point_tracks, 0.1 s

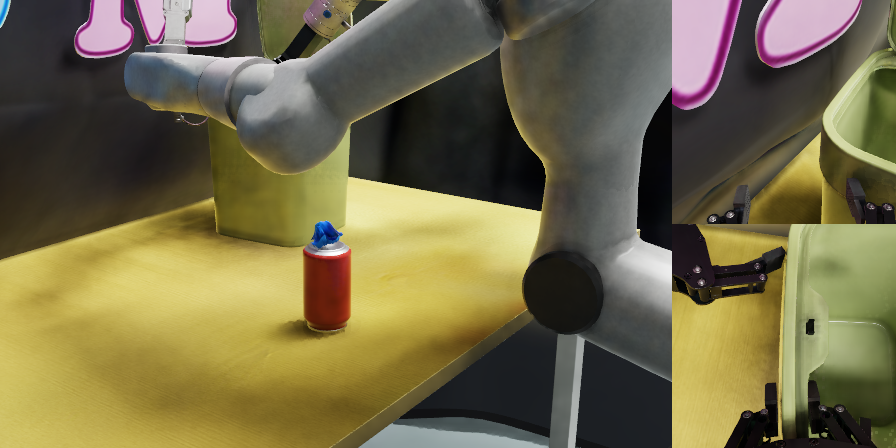R -107 -223 1451, -58 65 49, 43 -27 86, 20. L -250 -224 1486, -6 -8 100, 100 -3 6, 70. Camera 484, 0 -96 -29
0: (312.4, 33.5, 1.392)
1: (265.1, 90.3, 1.434)
2: (277.0, 86.9, 1.468)
10: (179.3, 85.3, 1.367)
11: (214.5, 90.4, 1.489)
12: (160.7, 91.5, 1.484)

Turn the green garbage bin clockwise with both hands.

0: (310.1, 33.2, 1.385)
1: (258.1, 91.1, 1.415)
2: (277.9, 85.8, 1.472)
10: (181.3, 84.7, 1.371)
11: (216.9, 90.1, 1.493)
12: (163.0, 91.1, 1.488)
